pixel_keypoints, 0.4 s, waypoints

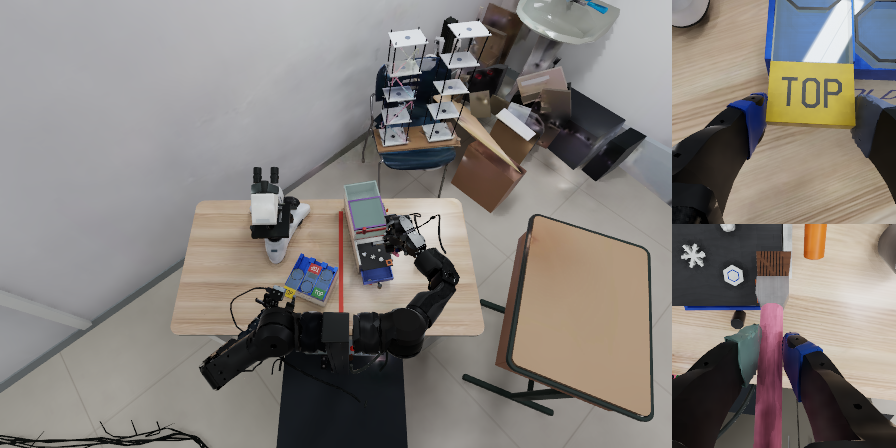R 207 97 1259, 2 48 88, 99 -15 6, 13. L -178 259 1280, 33 -39 86, 92 33 -20, 46. Camera 1354, -2 -47 -88

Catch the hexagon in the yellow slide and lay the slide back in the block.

R561518500554541500559539500 L441631476461604480456600473
